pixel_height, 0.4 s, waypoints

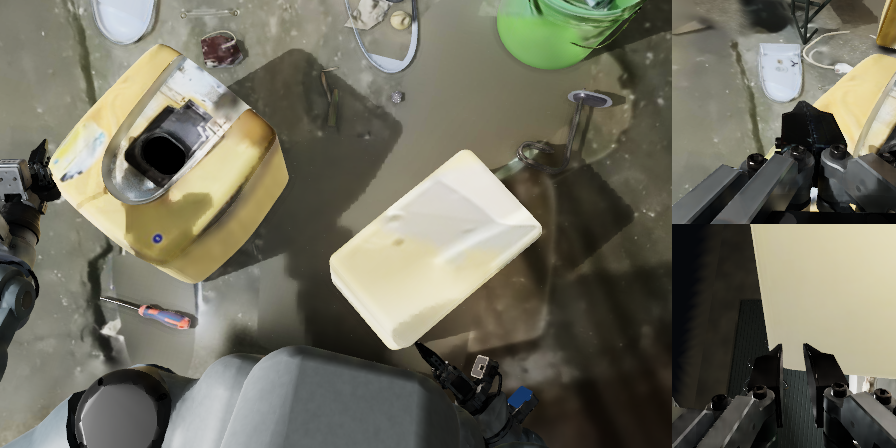R 154 1180 26, -68 -29 67, -21 96 20, 15. L -483 1009 353, -3 42 91, 100 0 3, 0. Camera 1443, 0 98 21, 100 0 0

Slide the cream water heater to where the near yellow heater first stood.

R418345264502500502501 L045144433499499500500
